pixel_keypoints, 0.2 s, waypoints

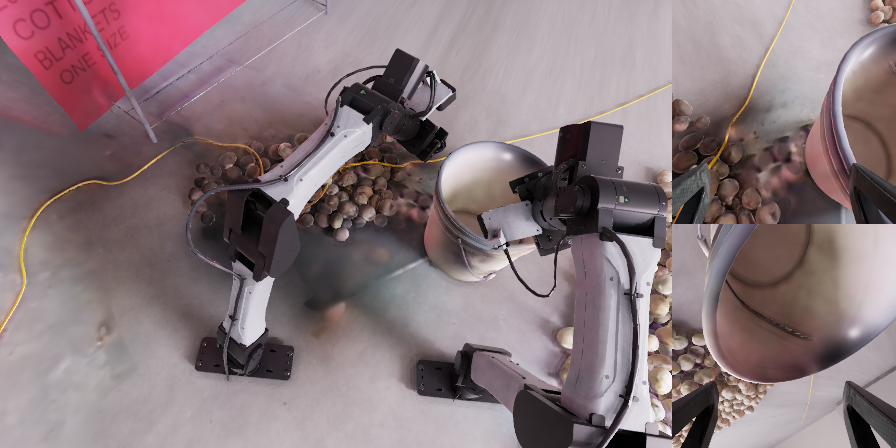R 338 -20 632, 24 0 97, -36 -93 9, 78. L 184 -184 764, 61 0 79, 58 68 -45, 83. Camera 848, 2 -49 -87

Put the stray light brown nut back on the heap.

R734514449722571445702479462 L527322482574359499533325494
